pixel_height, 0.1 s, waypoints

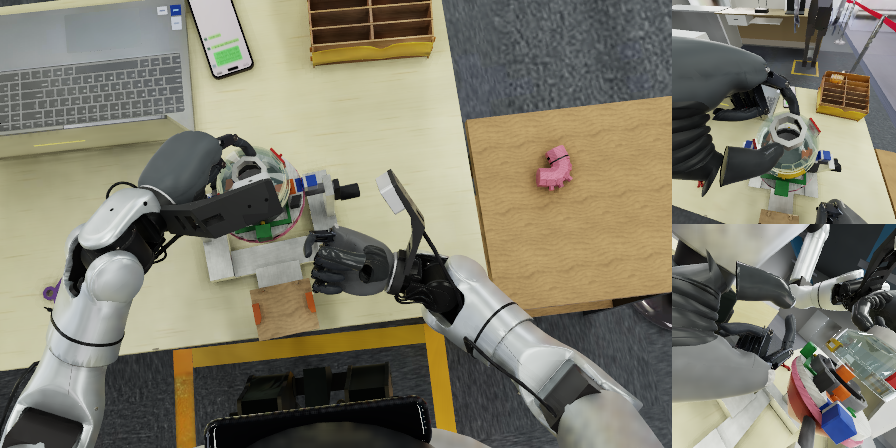R -26 994 169, -69 -68 -25, -72 62 31, 15, tips 65 99 110, 64 115 140, 46 91 76, 21 106 83, 1 113 79. L -112 941 248, 56 83 2, 1 2 -100, 33, tips 59 -111 97, 60 -154 127, 32 -104 59, 13 -114 66, -8 -116 61. Camera 1233, 0 98 20, 100 0 0

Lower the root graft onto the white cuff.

R316252239500499500503t500500499i500500500m500500500 L246182288500500500467t500501501i500500500
